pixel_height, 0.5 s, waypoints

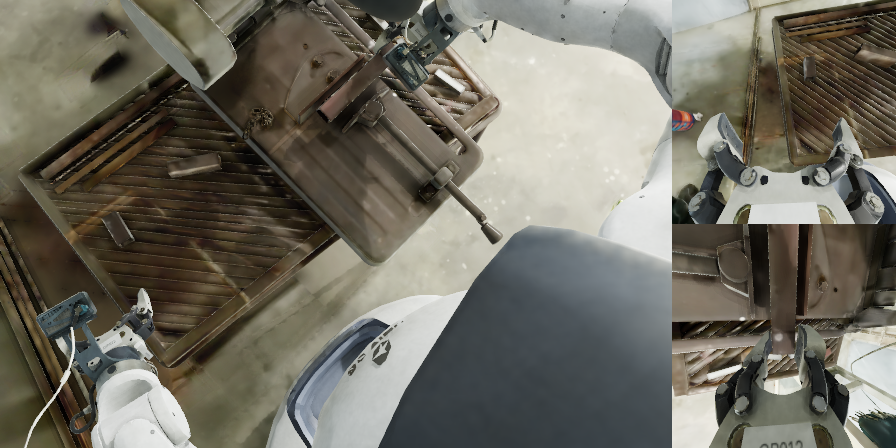R 87 1005 520, -60 79 -9, -65 -42 63, 31. L -351 987 88, -45 59 67, 84 3 54, 126. Camera 1112, 0 98 22, 100 0 0

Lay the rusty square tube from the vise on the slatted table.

R394054127507498512469
